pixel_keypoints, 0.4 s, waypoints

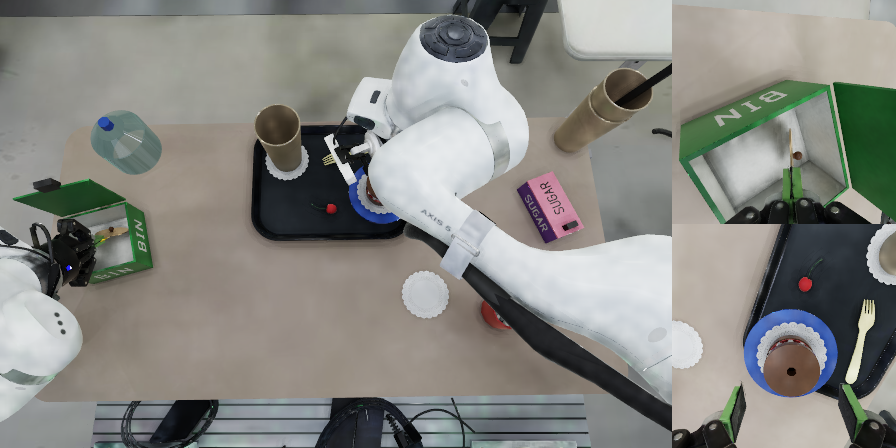R 90 -90 740, -8 29 95, -41 -88 23, 84. L -468 33 810, -1 -26 96, -1 -96 -26, 2. Camera 875, -1 -25 -97

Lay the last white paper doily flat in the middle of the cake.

R553455506566486520560445493 L205559439247507443251542452
